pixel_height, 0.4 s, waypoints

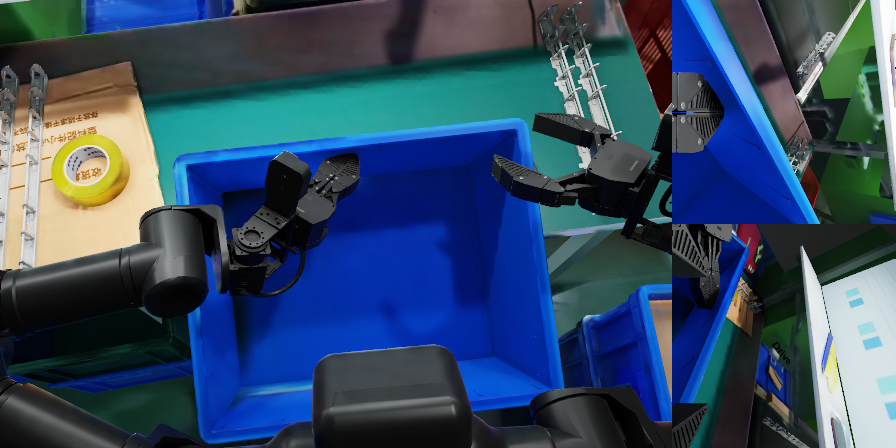R 207 704 385, -77 31 55, 63 31 71, 108. L 6 823 405, 47 47 75, 85 0 -53, 0. Camera 1091, -2 94 35, 100 2 0

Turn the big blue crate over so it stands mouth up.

R503138387500500500500 L344140257498491501500
